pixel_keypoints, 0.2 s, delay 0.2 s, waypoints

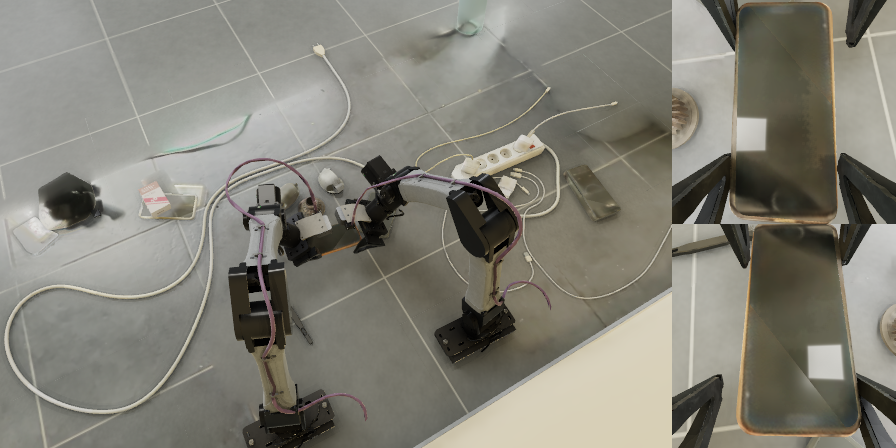R 41 30 1125, -60 58 55, -35 -81 47, 89. L -61 51 1102, 52 23 82, 34 83 -45, 72. Camera 1090, 0 -47 -88

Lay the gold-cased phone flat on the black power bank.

R543473496521540498506485499 L448514499479541508473515491
